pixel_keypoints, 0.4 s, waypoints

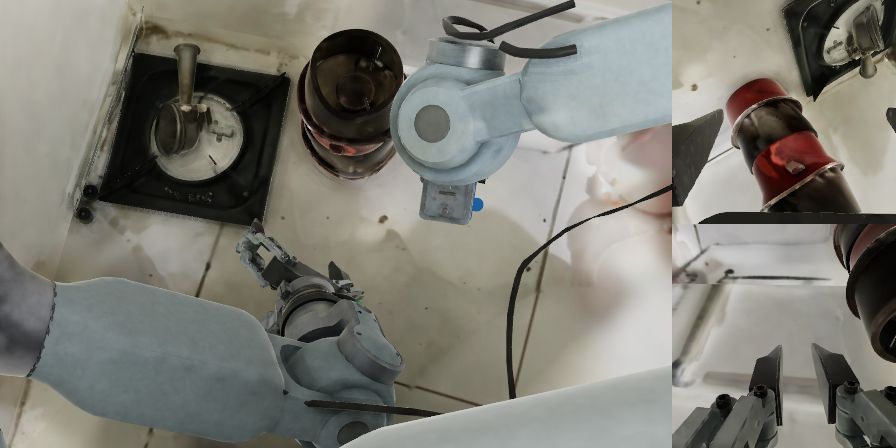R 129 -138 1002, 13 -22 97, -98 -15 10, 21. L -47 20 1065, -16 -41 90, -81 -47 -36, 100. Camera 1209, 0 -25 -97

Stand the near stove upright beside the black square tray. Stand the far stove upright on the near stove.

R638326497660311497617303497 L472606500410488499503567501
